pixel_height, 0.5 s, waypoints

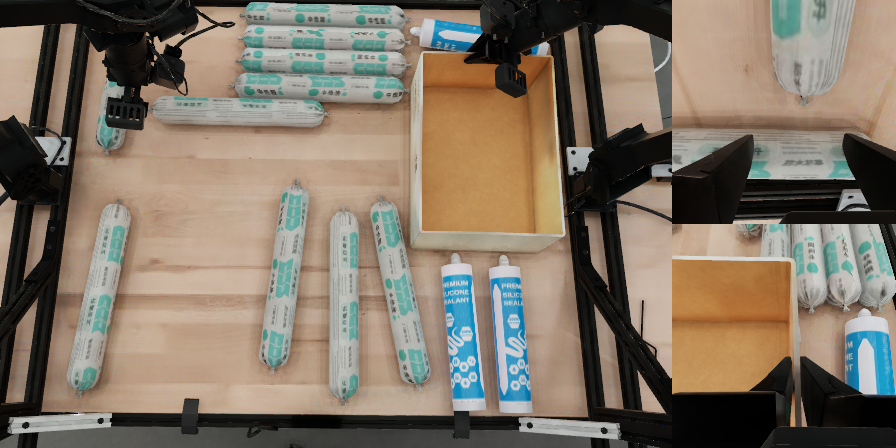R 225 813 494, -63 78 3, 4 -1 100, 3. L -327 857 446, -23 97 -1, -2 -2 -100, 59. Camera 915, 1 97 25, 100 -1 0

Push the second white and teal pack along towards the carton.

R470057102500500500497 L142105021500500500444
